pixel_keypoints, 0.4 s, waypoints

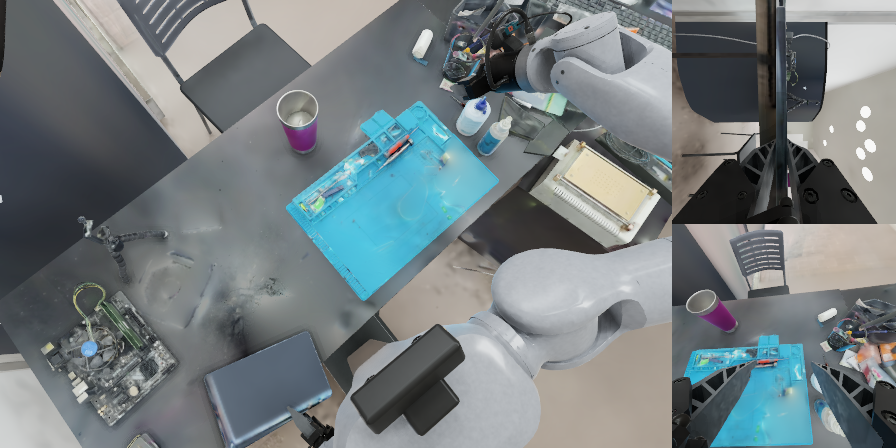R 253 -281 782, -39 -20 90, 80 -56 22, 63. L -93 399 877, -73 -66 18, 0 -26 -97, 11. Camera 953, 0 -26 -97

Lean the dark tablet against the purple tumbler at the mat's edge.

R678272500613301499646269501 L498839472456777479457775468
